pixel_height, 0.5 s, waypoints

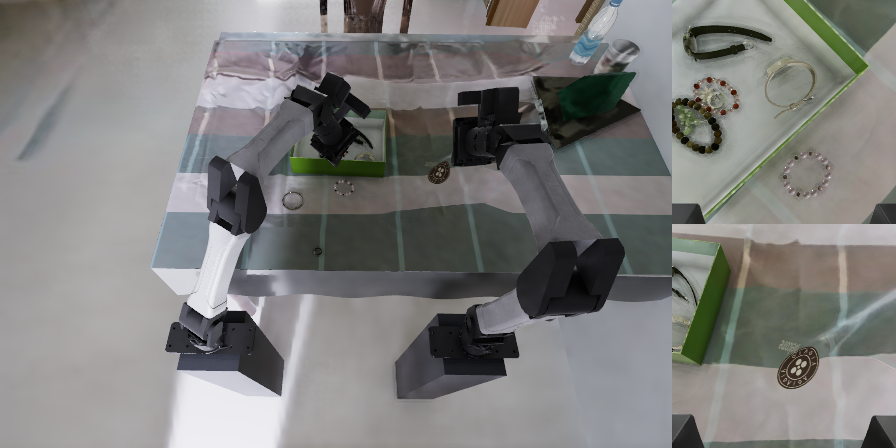R 291 676 551, -6 74 67, 100 0 8, 30. L -15 757 618, 31 90 31, 69 1 -73, 32. Camera 886, 0 87 49, 100 0 0

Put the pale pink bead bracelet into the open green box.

R460161210500500500501 L339182084493527509501
